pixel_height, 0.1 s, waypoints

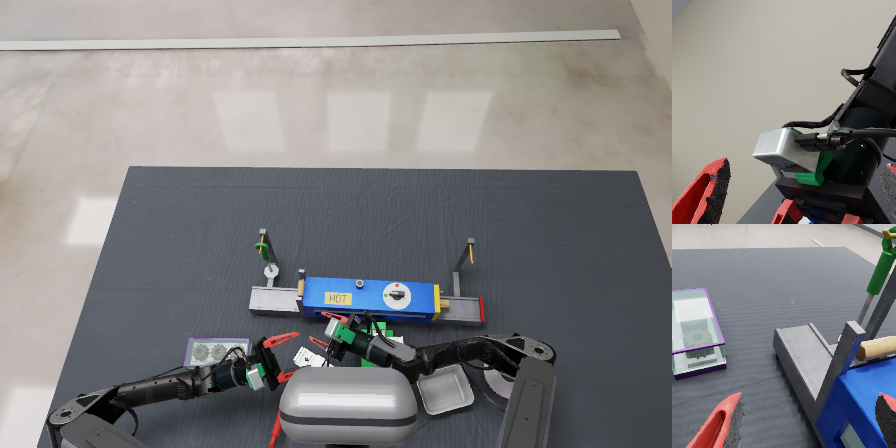R -64 1069 298, -85 26 46, 44 -14 89, 60. L -106 986 218, 92 -35 19, 36 49 -79, 67. Camera 1261, -2 88 48, 100 2 0

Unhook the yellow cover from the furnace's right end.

R335314200500500500501 L298353276499499499501
